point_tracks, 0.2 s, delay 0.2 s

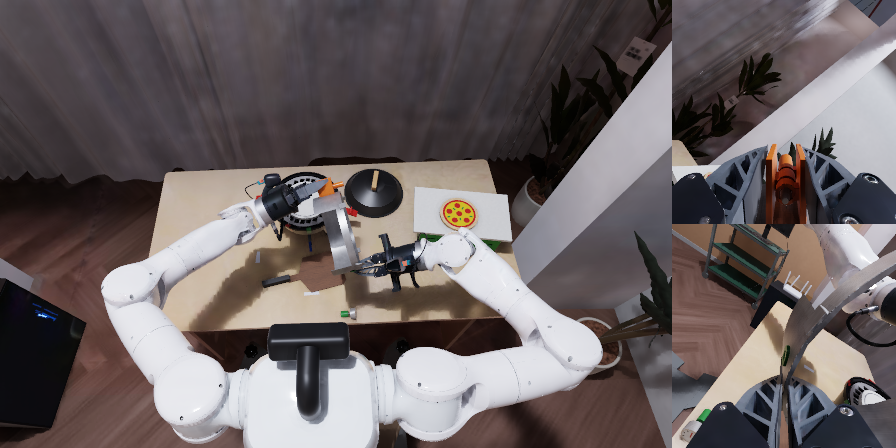R 59 117 1079, -91 26 33, -27 -96 1, 3. L -31 -104 1061, 90 -43 -10, -3 17 -98, 25. Camera 1224, -1 -50 -87
0: (402.8, 257.9, 1.039)
1: (359.9, 273.0, 1.079)
2: (357.5, 264.4, 1.079)
10: (282.6, 203.7, 1.072)
11: (323.5, 184.1, 1.039)
12: (324.5, 182.8, 1.083)

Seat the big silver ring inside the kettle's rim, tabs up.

0: (402.6, 258.3, 1.039)
1: (359.5, 272.7, 1.079)
2: (357.4, 265.3, 1.079)
10: (282.6, 203.8, 1.072)
11: (323.3, 184.5, 1.029)
12: (324.7, 182.6, 1.092)
